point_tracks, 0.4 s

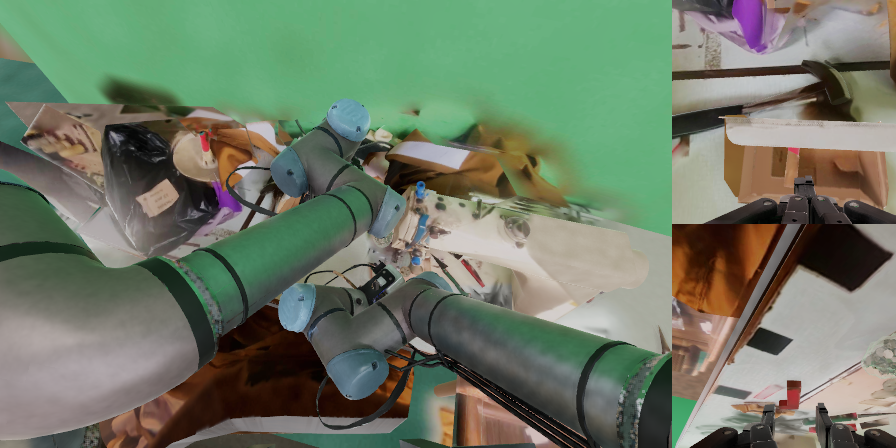R 165 196 703, 75 21 63, -19 -85 50, 36. L -63 -65 817, -28 38 88, 39 -79 47, 1. Camera 756, 0 -51 -86
0: (374.1, 310.6, 0.628)
1: (414.7, 325.2, 0.689)
2: (407.0, 300.4, 0.717)
10: (322.9, 174.6, 0.711)
11: (313.4, 195.7, 0.822)
12: (309.9, 201.8, 0.812)

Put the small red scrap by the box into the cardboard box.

0: (374.1, 310.6, 0.628)
1: (414.7, 325.2, 0.689)
2: (407.1, 300.4, 0.717)
10: (330.7, 179.3, 0.705)
11: (333.3, 198.0, 0.825)
12: (322.4, 217.7, 0.795)
